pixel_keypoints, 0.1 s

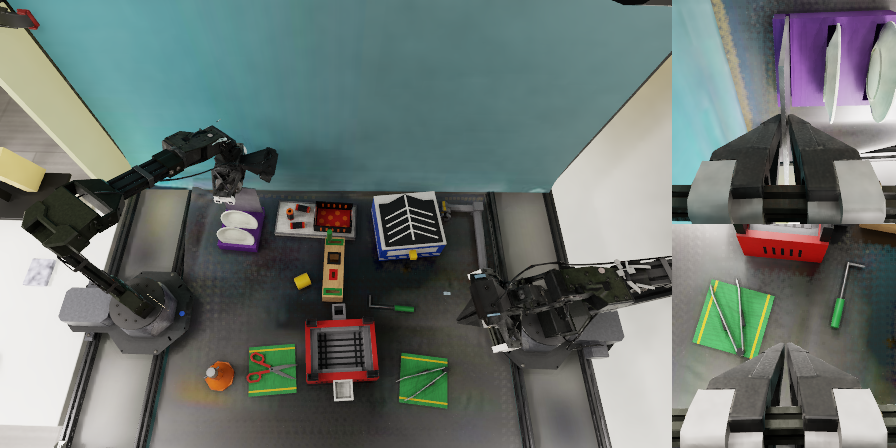R 255 194 823, -57 45 69, -17 -88 44, 0. L -254 -88 1035, -2 44 90, -10 89 -44, 3. Camera 1034, 1 -44 -90

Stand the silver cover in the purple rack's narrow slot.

R676614500626650500624636500 L392410507401454508402447504
